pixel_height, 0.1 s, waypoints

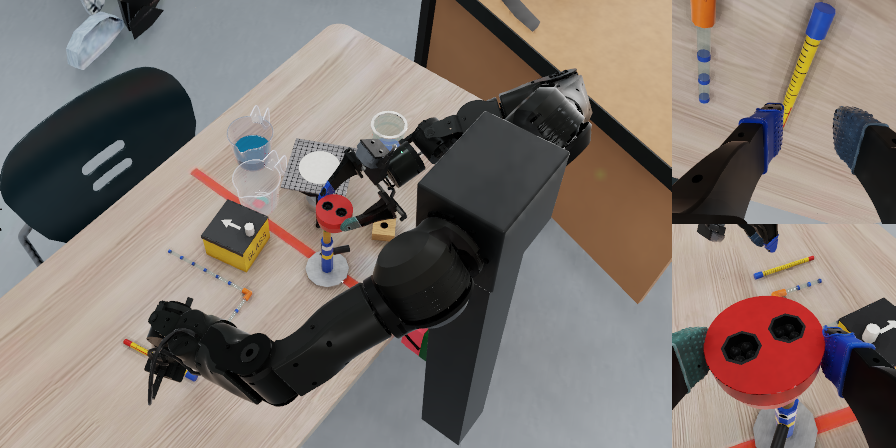R 6 1001 705, -80 33 -51, -54 0 84, 62. L -266 1136 500, -25 95 18, -26 11 -96, 29. Camera 1206, 1 83 56, 100 -1 0

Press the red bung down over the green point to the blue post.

R336210205500500500460 L170354068500498497501
